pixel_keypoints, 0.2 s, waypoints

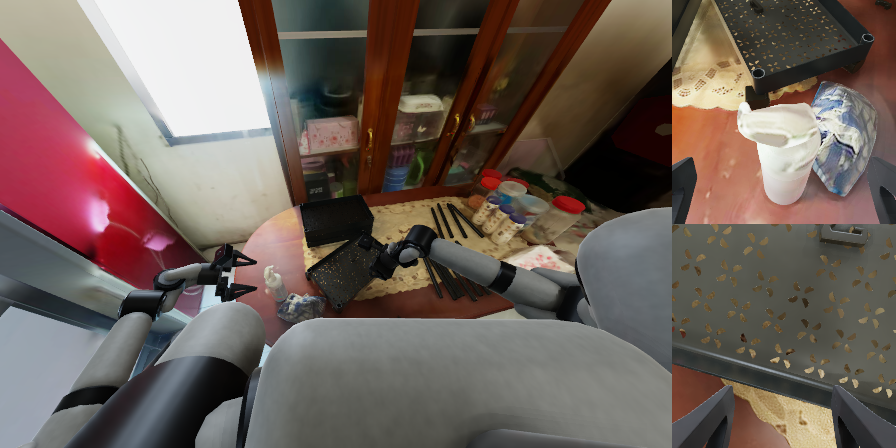R 137 158 660, -30 52 80, 54 -60 59, 50. L -253 155 572, 83 17 53, 29 68 -67, 89. Base. Camera 691, 0 -70 -72

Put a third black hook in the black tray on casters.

R561554486537586481546559492 L371574500417600500418554500 B500500500
